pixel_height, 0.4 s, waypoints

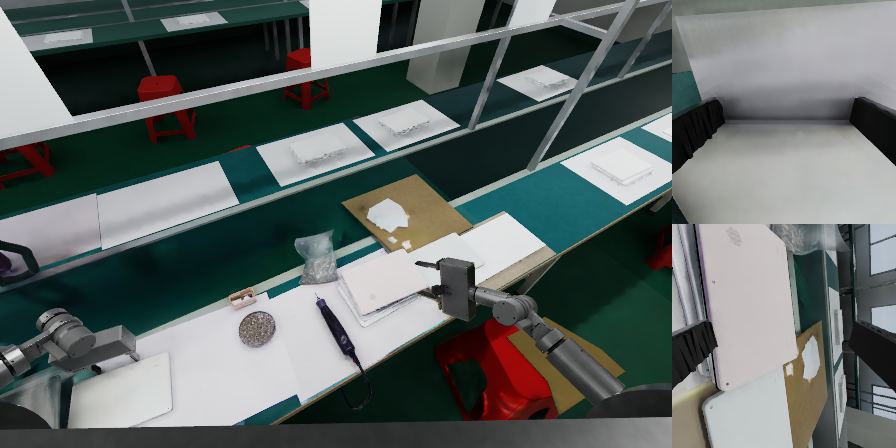R 290 869 538, -63 51 58, -16 -82 55, 96. L -625 1000 313, -1 100 1, 93 1 37, 96. Base. Camera 1017, 2 75 66, 100 -2 0

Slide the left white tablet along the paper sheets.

R421279148500500500501 L116371017499495499500 B500500500
